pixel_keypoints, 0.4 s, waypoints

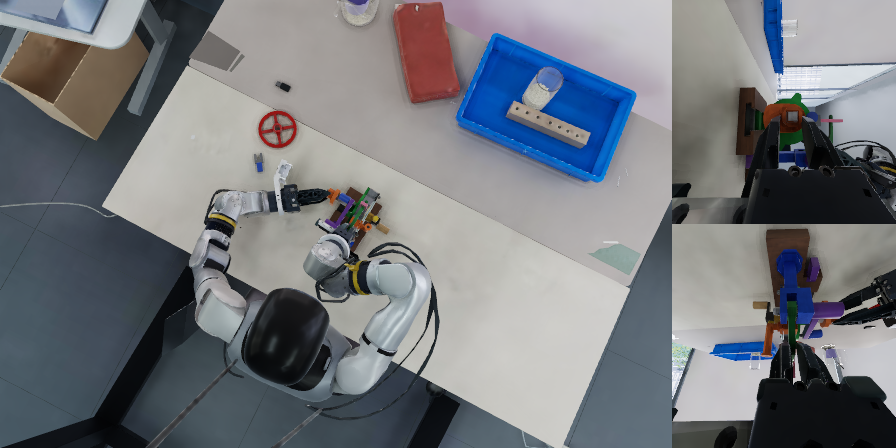R 29 10 1335, 32 -38 87, -84 -53 8, 7. L -23 -69 1425, 99 -14 4, 2 -14 -99, 22. Camera 1468, 0 -17 -98

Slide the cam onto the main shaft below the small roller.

R495543500518511500509503500 L442469499495456502495460497
